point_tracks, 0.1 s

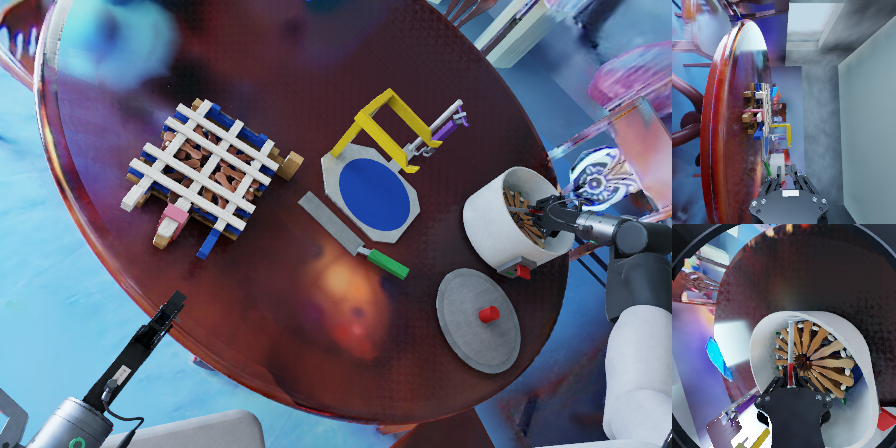R 426 -28 1033, -39 -22 89, -16 97 17, 8. L -195 99 573, 41 -67 62, 46 -44 -77, 18. Camera 697, 46 -44 -77
0: (579.1, 222.8, 0.925)
1: (533.5, 204.7, 1.030)
2: (530.6, 217.3, 1.035)
10: (103.0, 394.9, 0.498)
11: (177.1, 301.1, 0.558)
12: (171.0, 310.8, 0.588)

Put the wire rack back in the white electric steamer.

0: (578.3, 223.0, 0.927)
1: (533.9, 200.4, 1.030)
2: (528.9, 222.0, 1.038)
10: (102.9, 395.0, 0.498)
11: (177.2, 301.2, 0.558)
12: (171.0, 311.1, 0.588)
